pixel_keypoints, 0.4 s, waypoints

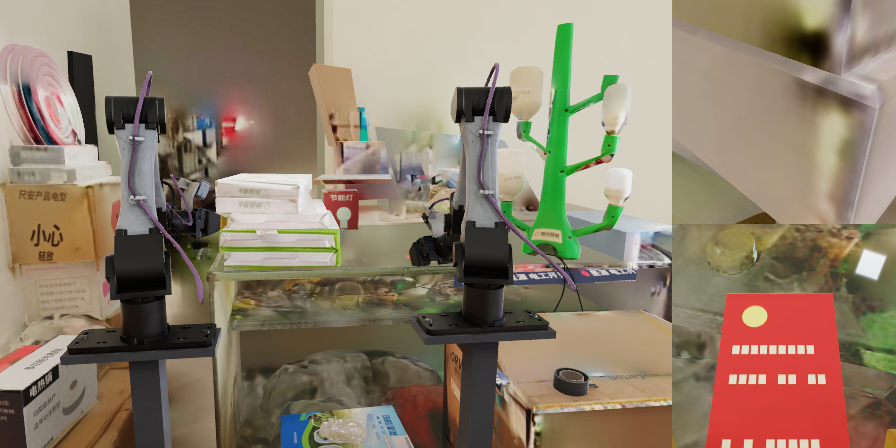R 228 85 1214, -31 36 88, 93 -6 35, 61. L -273 -7 1168, 77 -4 63, 63 11 -77, 0. Camera 315, 0 -98 -18

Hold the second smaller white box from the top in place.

R615533504578557505603554502 L338499499389496499385495499
